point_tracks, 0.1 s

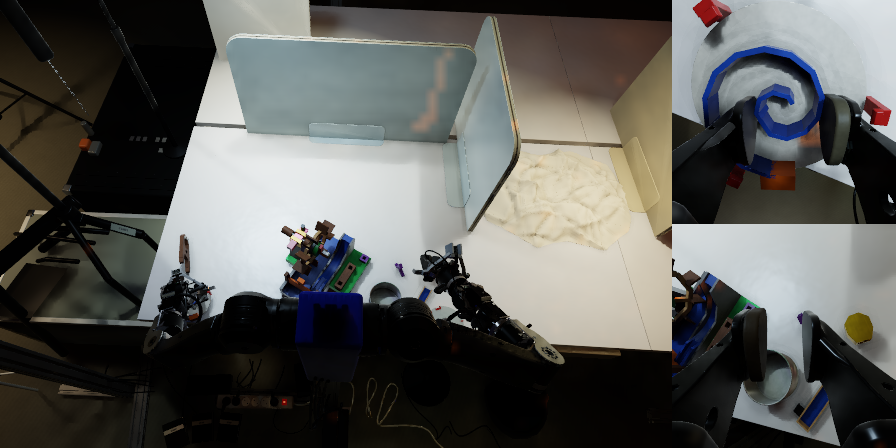R 258 99 1130, -27 -40 88, 94 10 33, 24. L -451 236 1277, -12 26 96, 93 -32 20, 44. Camera 1278, 1 -48 -88
0: (451.9, 282.4, 1.024)
1: (422.5, 259.2, 1.122)
2: (436.2, 260.4, 1.137)
10: (182.8, 295.9, 1.162)
11: (202.1, 295.8, 1.284)
12: (181.8, 303.0, 1.271)

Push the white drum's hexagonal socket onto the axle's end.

0: (451.9, 282.5, 1.024)
1: (422.5, 259.3, 1.122)
2: (436.2, 260.4, 1.137)
10: (182.8, 295.9, 1.163)
11: (199.9, 296.5, 1.283)
12: (184.1, 302.1, 1.273)
